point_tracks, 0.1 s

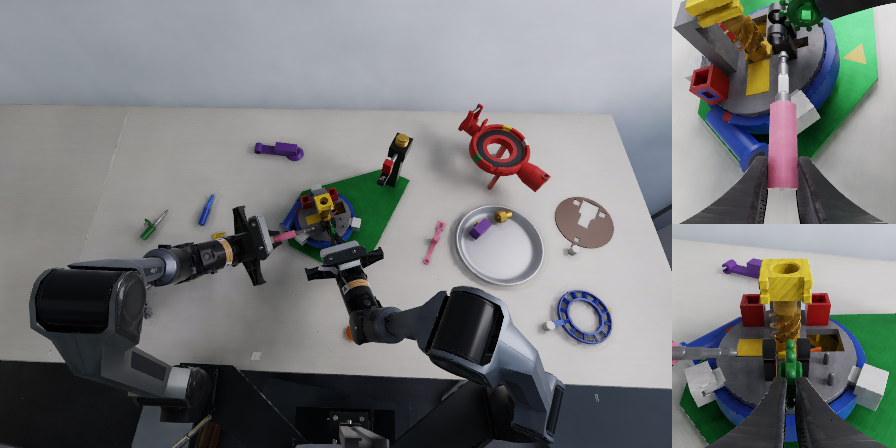R -2 34 857, -28 -67 69, 96 -26 13, 5. L -135 33 858, 59 -16 79, 27 96 -1, 15. Camera 871, 0 -42 -91
0: (352.3, 282.1, 0.774)
1: (329.8, 241.2, 0.856)
2: (340.8, 238.2, 0.859)
10: (229.8, 250.9, 0.763)
11: (276.3, 247.2, 0.858)
12: (272.0, 231.5, 0.858)

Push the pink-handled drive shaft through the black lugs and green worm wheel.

0: (351.3, 281.0, 0.774)
1: (330.0, 239.0, 0.854)
2: (338.8, 236.6, 0.857)
10: (229.1, 249.9, 0.765)
11: (274.4, 242.7, 0.860)
12: (271.9, 233.8, 0.860)
